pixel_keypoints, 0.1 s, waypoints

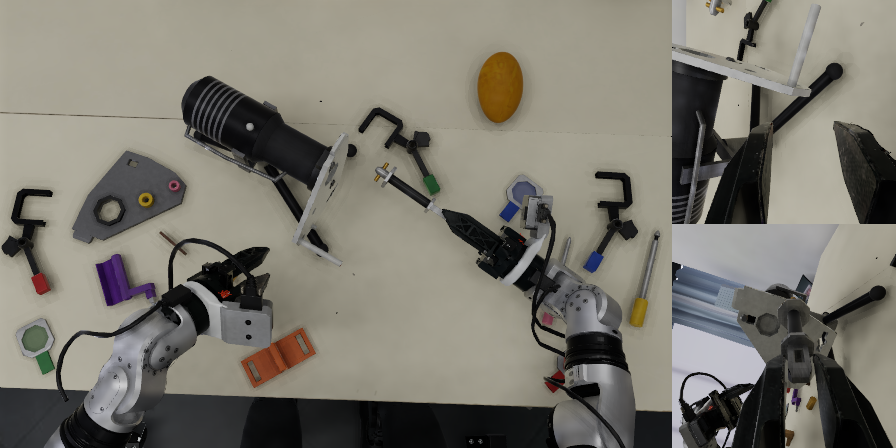R 144 -10 758, -81 -59 8, 13 -5 99, 13. L -90 51 729, 59 -39 71, -6 85 52, 33. Camera 840, 0 -25 -97

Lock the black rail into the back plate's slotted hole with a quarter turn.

R685582519607504533605505515 L352637500427591501426534498
